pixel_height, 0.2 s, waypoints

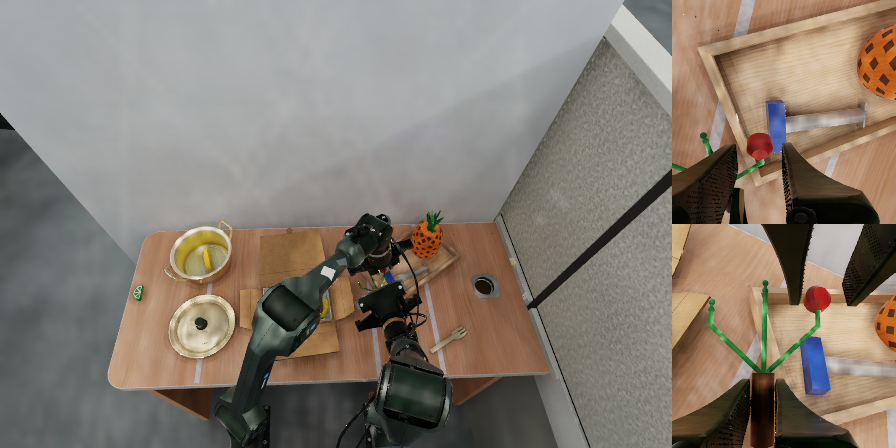R 119 941 405, -11 63 77, 91 -25 34, 14. L 122 892 471, 20 97 13, 91 -23 35, 29. Camera 1001, 0 83 56, 100 0 0

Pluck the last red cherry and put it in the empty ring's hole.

R382299060500500500496 L383269095500500500501
